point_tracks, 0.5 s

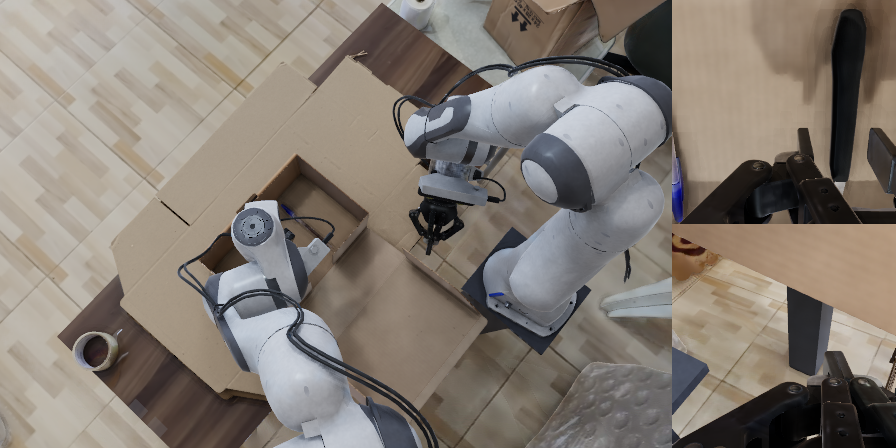R 212 58 1316, -18 94 29, -97 -22 9, 0. L -140 86 1284, -1 24 97, -66 73 -19, 39. Camera 1375, 0 -24 -97
0: (441.3, 199.4, 1.280)
1: (433.2, 250.3, 1.315)
2: (424.6, 248.3, 1.316)
10: (267.3, 252.3, 1.167)
11: (264.1, 272.5, 1.278)
12: (281.8, 252.9, 1.289)

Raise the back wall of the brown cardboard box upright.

0: (442.8, 201.7, 1.286)
1: (431.4, 252.2, 1.318)
2: (422.9, 249.8, 1.319)
10: (254.0, 245.9, 1.087)
11: (253.8, 269.4, 1.197)
12: (273.0, 248.8, 1.208)
